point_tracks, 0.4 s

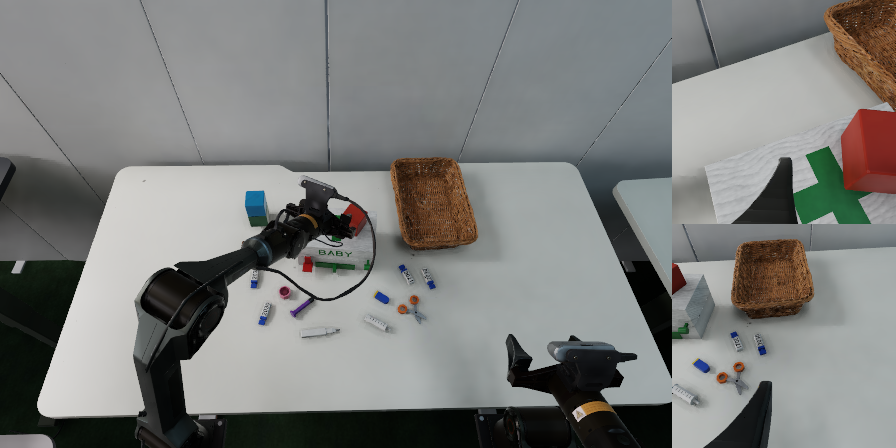R 343 198 684, -3 -45 89, 100 4 5, 98. L -7 -26 963, 40 -24 88, 88 36 -30, 74. Camera 963, 1 -55 -84
0: (584.7, 405.1, 0.577)
1: (508.7, 343.3, 0.681)
2: (578.2, 344.9, 0.687)
10: (309.2, 225.5, 0.857)
11: (350.8, 220.1, 0.949)
12: (315.3, 205.8, 0.977)

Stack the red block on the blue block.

0: (584.8, 405.1, 0.577)
1: (508.8, 343.3, 0.681)
2: (578.2, 344.9, 0.687)
10: (316.5, 237.0, 0.855)
11: (359.1, 228.4, 0.943)
12: (324.2, 211.3, 0.970)
